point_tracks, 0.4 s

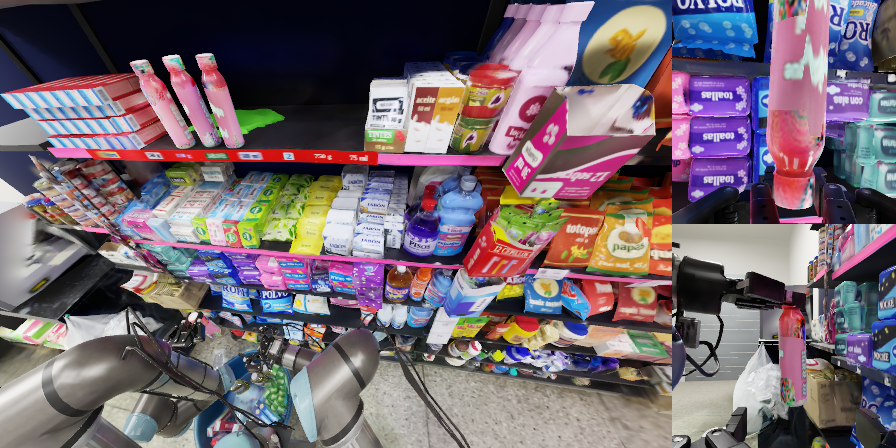R -341 446 833, -95 -15 26, 29 -69 66, 87. L -509 333 791, -3 -64 77, -100 8 3, 33. Camera 1773, -8 -71 -70
0: (274.2, 350.8, 0.802)
1: (238.1, 356.7, 0.798)
2: (254.0, 327.2, 0.869)
10: (177.5, 352.4, 0.698)
11: (187.8, 316.8, 0.791)
12: (202.1, 315.7, 0.790)

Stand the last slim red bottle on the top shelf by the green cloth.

0: (274.3, 350.9, 0.803)
1: (238.2, 356.9, 0.798)
2: (254.1, 327.3, 0.870)
10: (175.9, 348.1, 0.702)
11: (190.7, 312.8, 0.795)
12: (196.1, 312.4, 0.795)
